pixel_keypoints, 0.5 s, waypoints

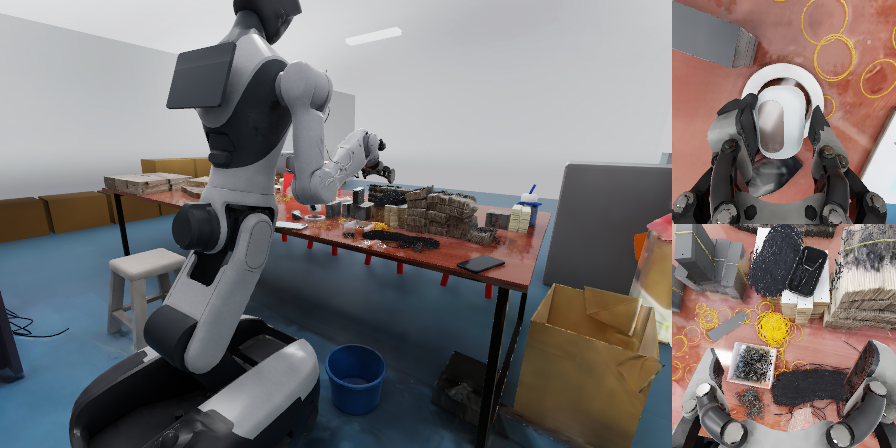R 188 -192 1325, 37 39 84, 89 11 -45, 121. L -107 -87 1594, 41 89 17, -15 25 -96, 45. Camera 381, 1 -97 -25

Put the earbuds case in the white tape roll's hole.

L469446503479479516480477489
